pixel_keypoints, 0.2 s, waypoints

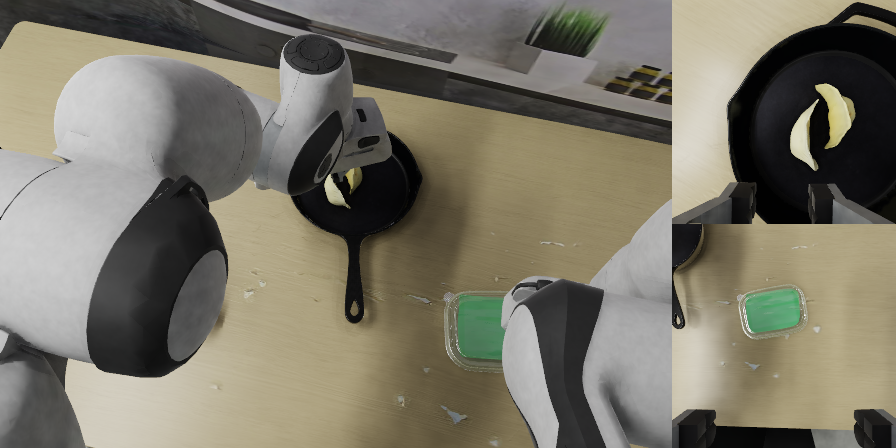R 258 125 658, -1 46 89, 98 19 -8, 78. L -20 -68 979, 1 43 90, 96 -24 10, 30. Camera 946, 0 -44 -90

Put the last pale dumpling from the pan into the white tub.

R803622500702668500803699500 L495354509514416509479428507
